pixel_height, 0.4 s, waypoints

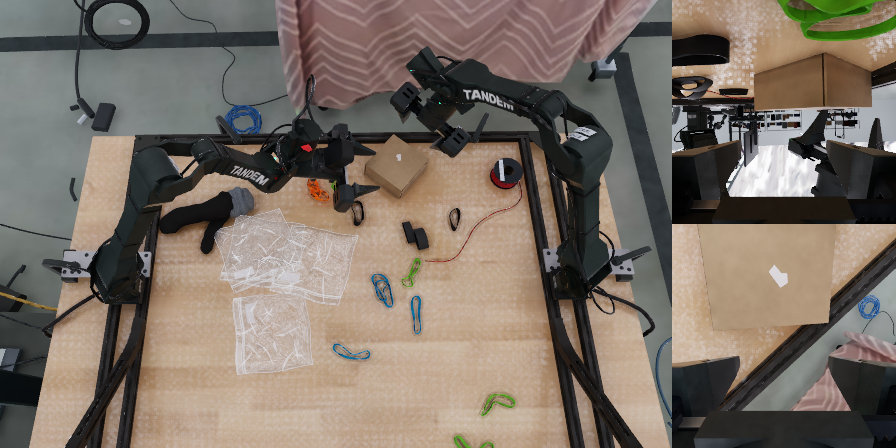R 185 981 630, -19 97 15, -74 -24 63, 80. L 76 961 522, 95 31 8, -7 -3 100, 80. Camera 1043, 0 92 38, 100 0 0

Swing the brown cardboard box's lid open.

R419133062 L372169062499498502500
